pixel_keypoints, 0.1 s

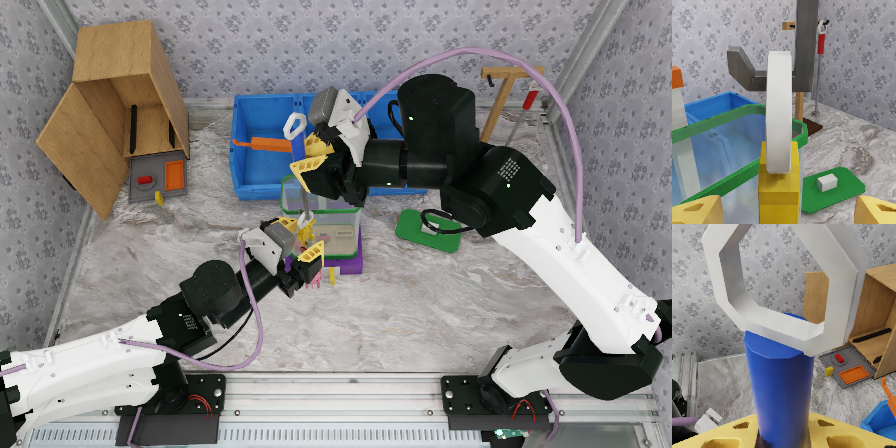R -44 -79 586, -93 -7 35, 24 -86 46, 16. L -48 19 763, 69 -62 36, 72 60 -34, 51. Camera 943, 0 -49 -87

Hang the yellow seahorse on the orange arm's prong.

R558410500463416506467397494 L413587492485534488453491490
